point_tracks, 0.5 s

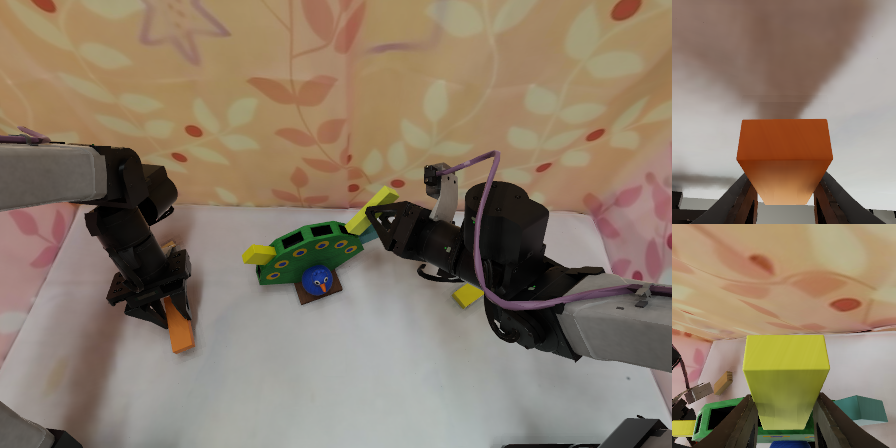R 65 -13 505, -66 -36 66, 66 16 74, 27. L -244 141 525, 19 84 51, 92 -34 20, 28. Camera 574, 0 -52 -86
0: (452.0, 249.0, 0.426)
1: (370.6, 212.4, 0.487)
2: (388.8, 218.2, 0.522)
10: (137.2, 254.1, 0.464)
11: (191.3, 310.6, 0.530)
12: (159.7, 322.8, 0.520)

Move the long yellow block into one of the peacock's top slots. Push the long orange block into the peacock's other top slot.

0: (455.9, 240.3, 0.418)
1: (378.0, 205.4, 0.488)
2: (385.7, 207.8, 0.503)
10: (137.2, 254.1, 0.464)
11: (182.2, 314.2, 0.527)
12: (168.9, 319.3, 0.523)
